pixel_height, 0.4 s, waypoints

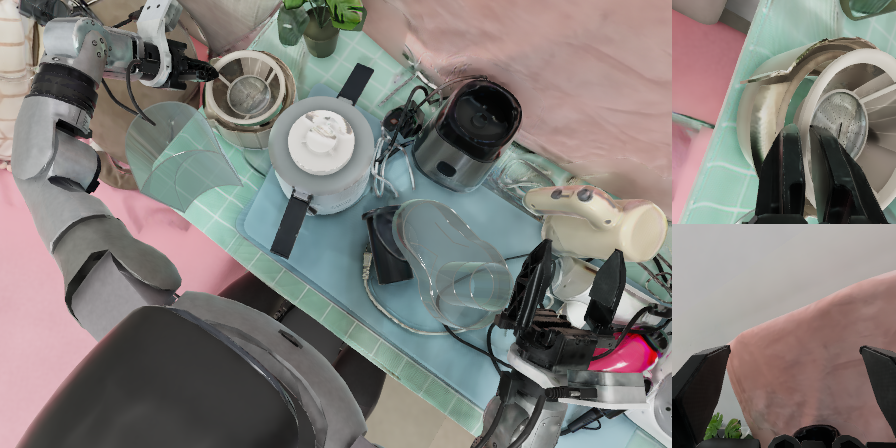R 215 419 50, 21 -39 90, 94 35 -6, 76. L -191 673 359, 53 80 27, 85 -48 -24, 6. Camera 765, 0 98 19, 100 0 0

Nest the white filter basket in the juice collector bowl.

R580257346500500500501 L212078077501500500494
